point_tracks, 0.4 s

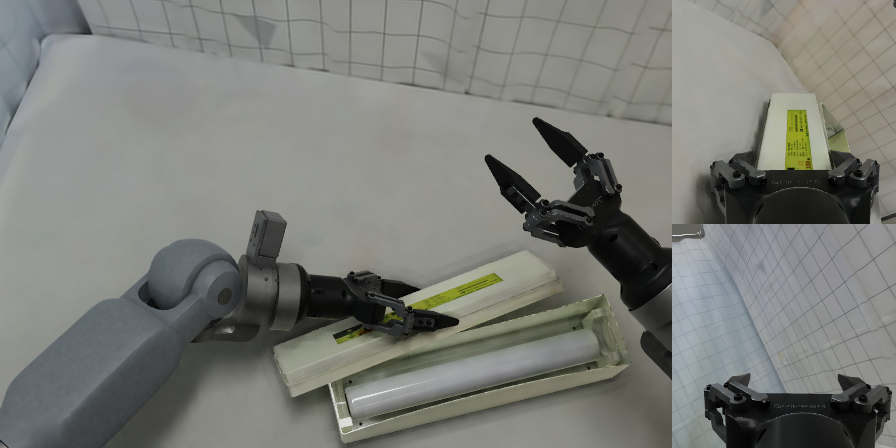R 165 -83 786, -68 -72 14, 58 -41 71, 102. L 124 97 991, 94 10 31, 28 26 -92, 93. Camera 990, 0 -40 -92
0: (603.7, 228.1, 0.770)
1: (482.4, 158.6, 0.743)
2: (538.0, 115.3, 0.829)
10: (345.3, 298.8, 0.953)
11: (460.5, 323.8, 0.939)
12: (422.5, 290.4, 1.043)

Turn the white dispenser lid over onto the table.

0: (603.8, 227.9, 0.770)
1: (482.4, 158.4, 0.743)
2: (538.2, 115.1, 0.829)
10: (347.6, 300.6, 0.956)
11: (461.6, 329.0, 0.939)
12: (426.8, 292.6, 1.043)
